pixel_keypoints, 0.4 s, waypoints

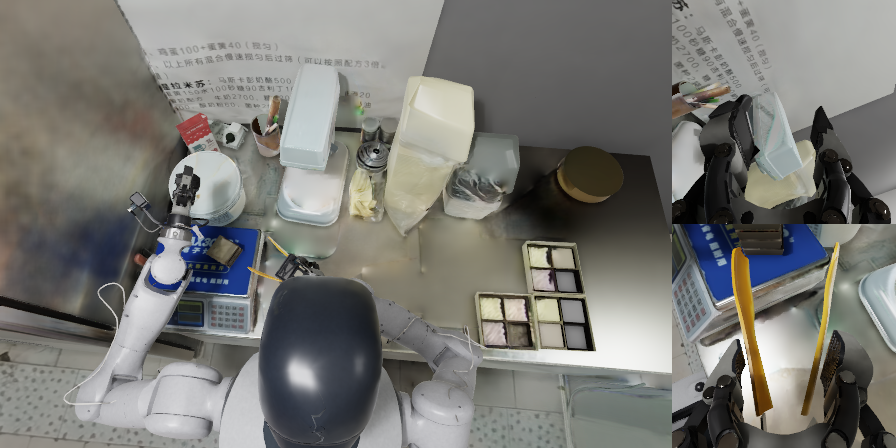R -133 139 1120, -72 -21 66, 52 -79 31, 74. L -378 -131 1001, 12 -98 17, 29 -13 -95, 49. Camera 1302, 1 -37 -93

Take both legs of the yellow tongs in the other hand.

R499607613464603605479570601 L345492500353418496355430504
